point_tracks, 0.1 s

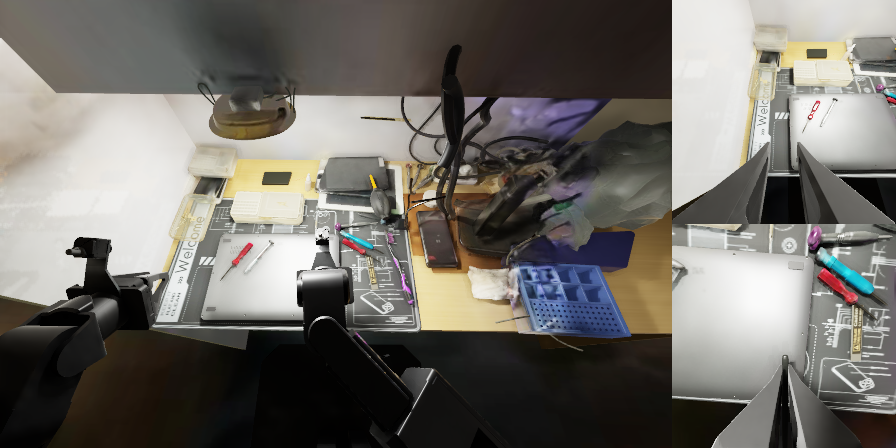R -22 131 543, -2 19 98, 100 -6 3, 6. L -312 93 432, 0 -27 96, 100 1 0, 30. Base. Camera 594, 1 -50 -87
0: (324.5, 287.7, 0.425)
1: (320.0, 285.1, 0.542)
2: (331.9, 284.3, 0.543)
10: (87.2, 324.3, 0.316)
11: (168.5, 278.6, 0.432)
12: (139.6, 278.2, 0.432)
base: (0.000, 0.000, 0.000)

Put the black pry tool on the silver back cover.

0: (312.9, 283.9, 0.427)
1: (310.7, 281.9, 0.544)
2: (319.8, 280.5, 0.546)
10: (87.2, 324.2, 0.316)
11: (168.4, 278.5, 0.432)
12: (139.5, 278.1, 0.432)
